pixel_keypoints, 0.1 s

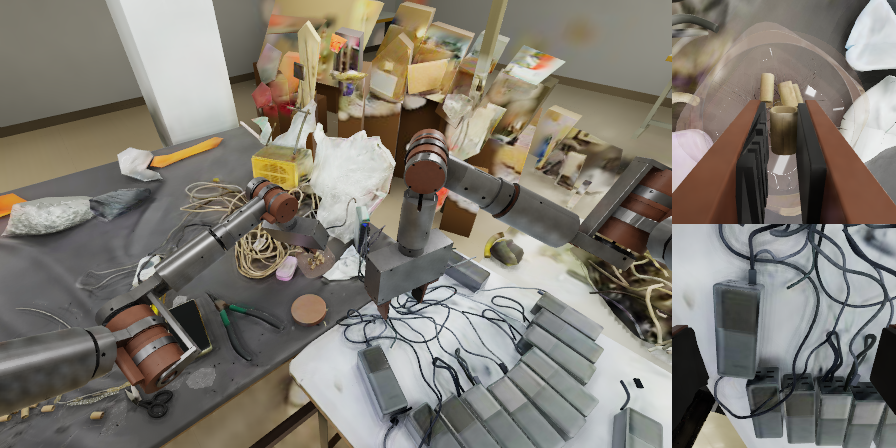R 124 150 614, 1 77 64, 89 -30 34, 72. L -68 66 876, 30 46 83, 90 14 -41, 11. Base. Camera 691, -1 -76 -65

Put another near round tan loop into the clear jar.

R572552500544630500583603500 L460509513479539515474537509 B500500500
